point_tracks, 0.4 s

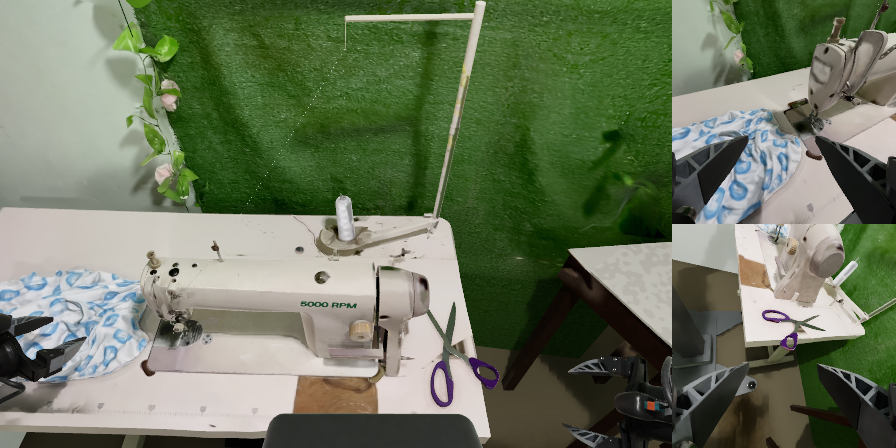R 388 283 710, -55 16 82, 24 -91 34, 80. L -482 192 777, 40 -14 91, 88 36 -33, 80. Camera 861, -1 -67 -74
0: (664.3, 414.5, 0.611)
1: (576.1, 433.4, 0.693)
2: (579.6, 368.6, 0.727)
10: (-14.6, 362.5, 0.668)
11: (81.1, 346.0, 0.760)
12: (42.9, 321.2, 0.793)

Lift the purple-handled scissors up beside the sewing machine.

0: (618.1, 370.4, 0.633)
1: (571.9, 419.7, 0.707)
2: (540.0, 358.7, 0.747)
